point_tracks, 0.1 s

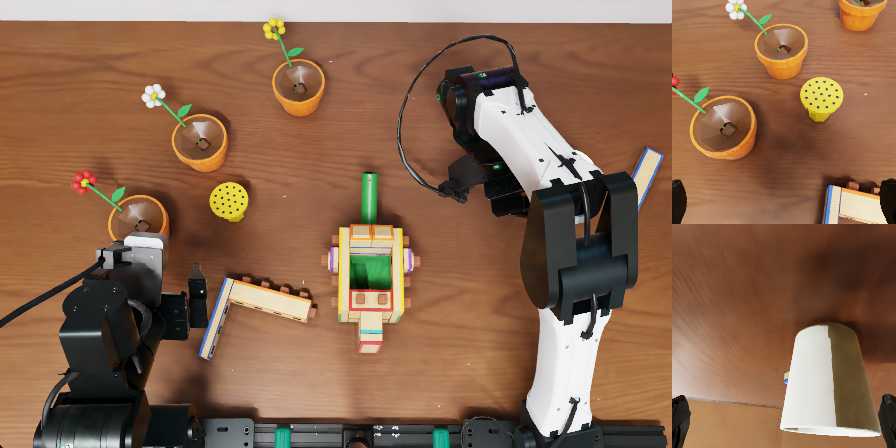R 296 -58 880, 59 37 72, 3 -90 44, 89. L -220 57 706, -1 -55 83, 100 6 5, 89. Camera 901, 0 -34 -94
0: (495.3, 151.6, 0.794)
1: (529.3, 218.1, 0.856)
2: (520.8, 157.3, 0.904)
10: (133.4, 338.1, 0.607)
11: (204.7, 271.3, 0.709)
12: (116.5, 266.7, 0.703)

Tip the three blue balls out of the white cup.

0: (495.5, 142.4, 0.798)
1: (544.9, 200.2, 0.853)
2: (535.6, 136.2, 0.892)
10: (130.2, 341.9, 0.600)
11: (202.8, 268.4, 0.697)
12: (114.0, 269.7, 0.698)
